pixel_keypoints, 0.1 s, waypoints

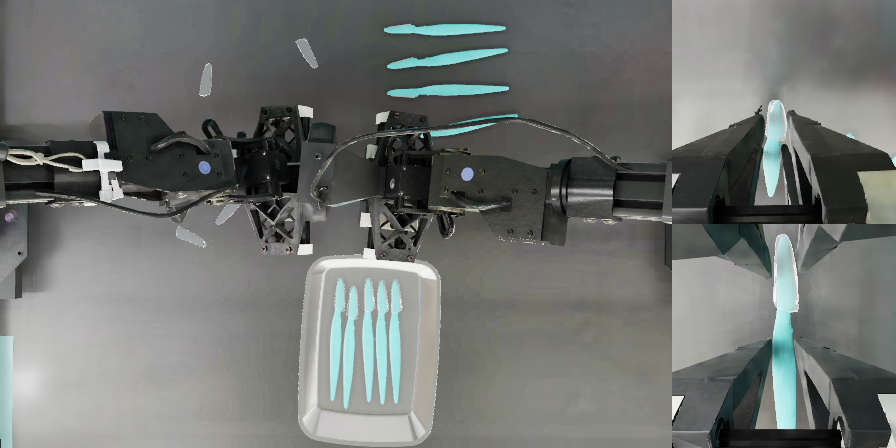R 40 -39 822, -30 -2 95, 9 -100 1, 9. L -13 -43 824, 42 2 91, 0 -100 2, 12. Camera 870, -2 -1 -100

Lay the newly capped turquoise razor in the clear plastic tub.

R577444500533462500535436500 L436433500489430499489456500
